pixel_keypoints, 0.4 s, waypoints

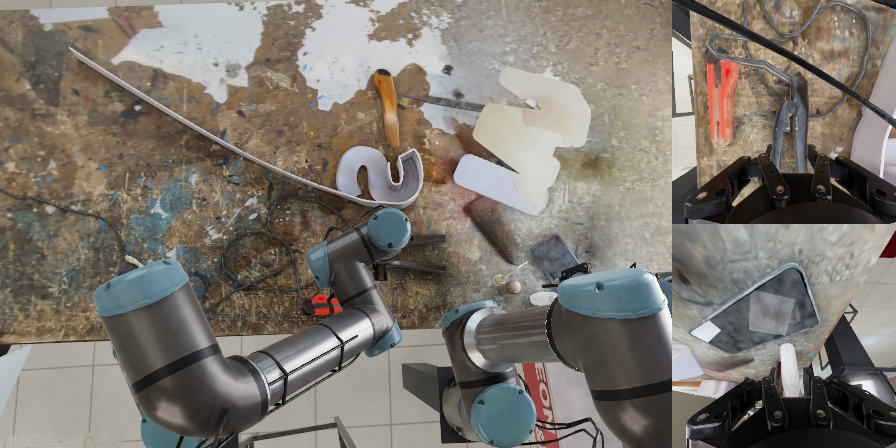R 465 161 1272, -77 14 62, 5 99 -16, 47. L 94 67 1322, 0 19 98, 0 -98 19, 59. Camera 1333, 0 -19 -98

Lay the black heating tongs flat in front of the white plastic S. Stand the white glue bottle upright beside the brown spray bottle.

R796603474732577477737640474 L547526460543507465543571463
